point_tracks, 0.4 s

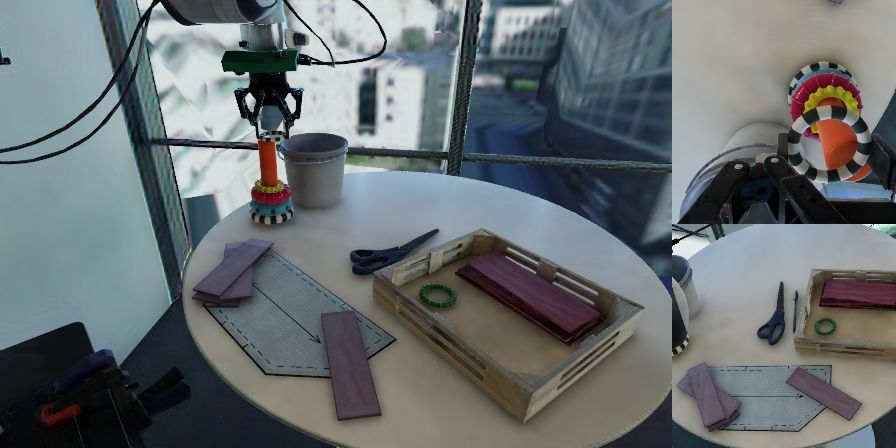R -134 -192 892, 1 87 49, -100 -3 8, 59. Camera 463, -1 -88 -47
0: (268.2, 76.1, 0.833)
1: (291.7, 134.8, 0.888)
2: (255.4, 134.4, 0.895)

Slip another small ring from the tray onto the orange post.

0: (263.2, 68.4, 0.843)
1: (276.8, 127.3, 0.898)
2: (259.3, 126.9, 0.901)
